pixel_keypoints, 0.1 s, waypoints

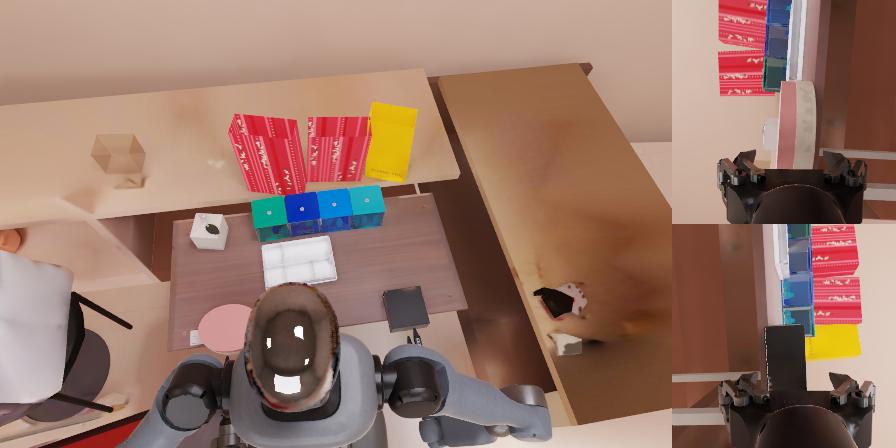R 253 368 1355, -14 -85 51, 6 -52 -85, 90. L -339 441 1304, -14 -85 51, 4 50 86, 88. Camera 1399, 1 -48 -88

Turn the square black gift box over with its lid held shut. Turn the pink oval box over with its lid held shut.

R583718503571669499577657505 L396763503399709500391700506
